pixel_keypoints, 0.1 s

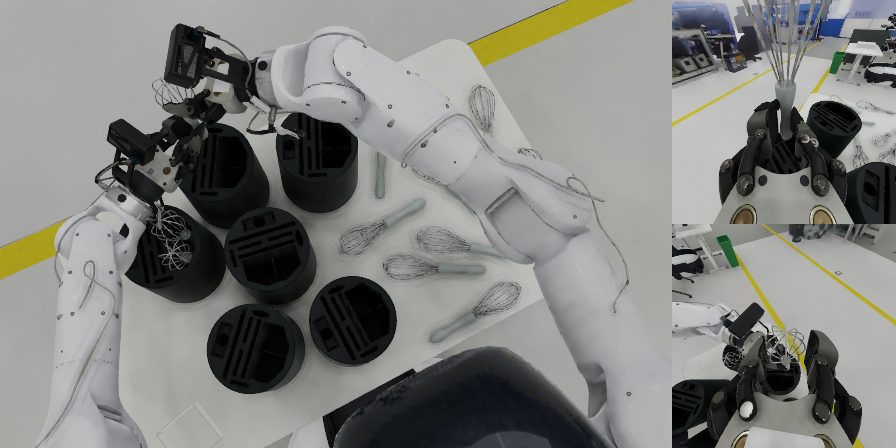R -227 -188 826, -94 -1 35, 9 -97 21, 54. L -225 -158 951, 57 -80 19, 82 56 -12, 11. Camera 1227, 0 -21 -98

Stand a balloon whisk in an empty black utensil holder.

R414289500336315505340283495 L314441500365358501355348499
